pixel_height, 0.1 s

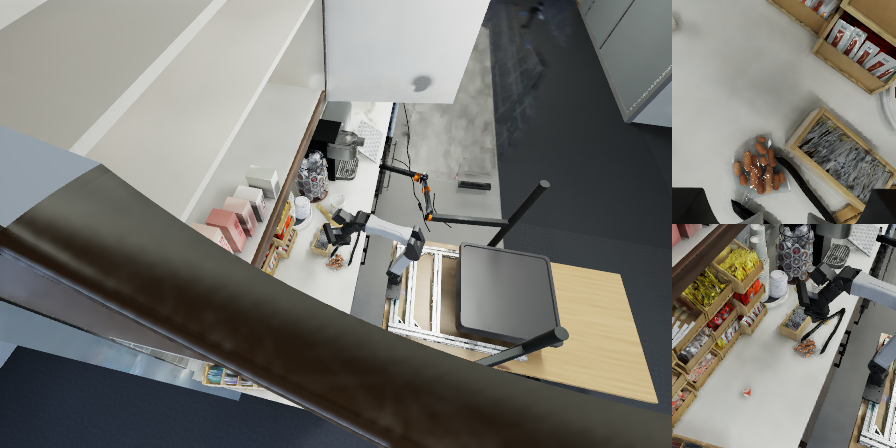R 17 1327 748, -52 85 -2, -31 -17 93, 36. Camera 1719, 0 84 54, 100 0 0

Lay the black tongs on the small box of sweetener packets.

R344243364506474483499
